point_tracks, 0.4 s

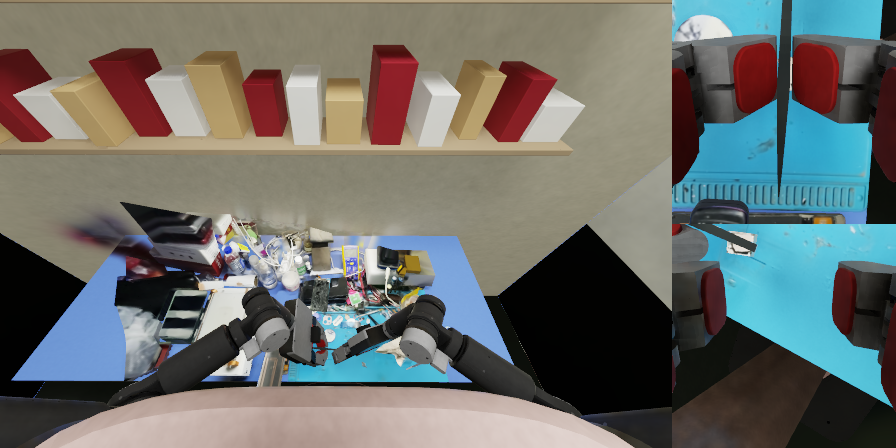R 36 435 766, -39 62 68, 87 0 50, 69. L -43 435 790, 32 64 70, 1 73 -68, 8. Base. Camera 943, 0 -66 -75
0: (363.7, 344.3, 0.685)
1: (335.1, 357.5, 0.744)
2: (357.4, 350.1, 0.788)
10: (309.8, 339.6, 0.707)
11: (323.6, 354.3, 0.781)
12: (323.8, 345.4, 0.800)
base: (0.000, 0.000, 0.000)

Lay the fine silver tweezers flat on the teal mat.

0: (362.6, 336.4, 0.701)
1: (330.9, 344.8, 0.763)
2: (357.8, 352.1, 0.788)
10: (304.0, 339.8, 0.708)
11: (319.7, 352.1, 0.786)
12: (316.9, 344.5, 0.805)
